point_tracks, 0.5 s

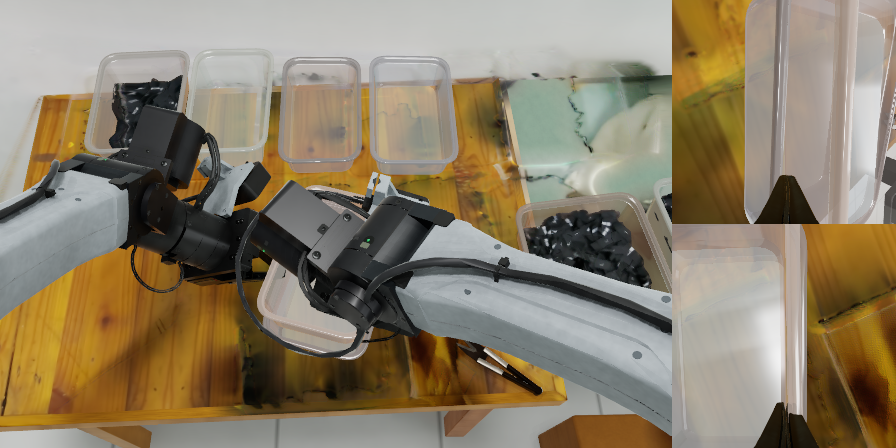R 38 69 652, 6 11 99, 96 28 -9, 2. L -70 51 696, 65 33 68, 75 -17 -64, 0. Camera 707, -2 -46 -89
0: (370.4, 288.1, 0.533)
1: (361.5, 286.0, 0.653)
2: (381.3, 291.9, 0.651)
10: (188.2, 234.4, 0.615)
11: (280.5, 267.4, 0.690)
12: (268.5, 269.5, 0.703)

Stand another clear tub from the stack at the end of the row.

0: (374.6, 276.1, 0.511)
1: (361.1, 275.0, 0.631)
2: (379.7, 280.7, 0.630)
10: (188.3, 234.9, 0.615)
11: (280.6, 268.1, 0.690)
12: (268.6, 270.2, 0.703)
